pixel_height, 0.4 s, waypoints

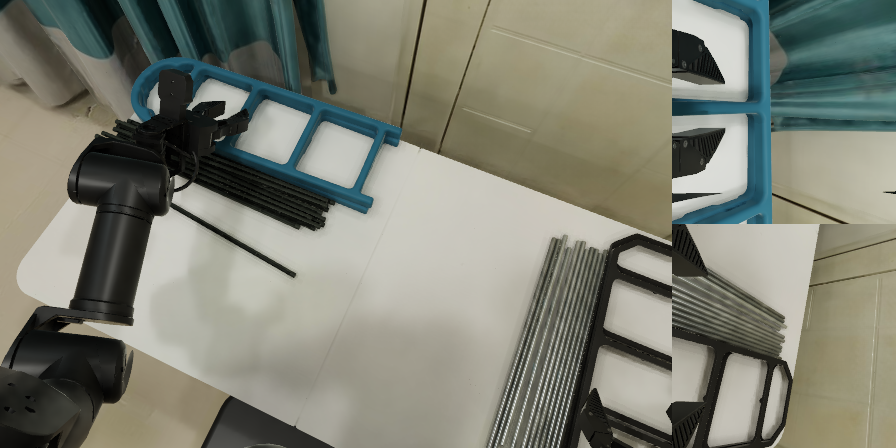R 432 759 48, 13 57 81, 99 -1 -15, 108. L -208 809 581, 30 62 73, 92 0 -38, 43. Camera 888, 0 92 39, 100 0 0

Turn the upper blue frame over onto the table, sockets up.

L240116045500499500499
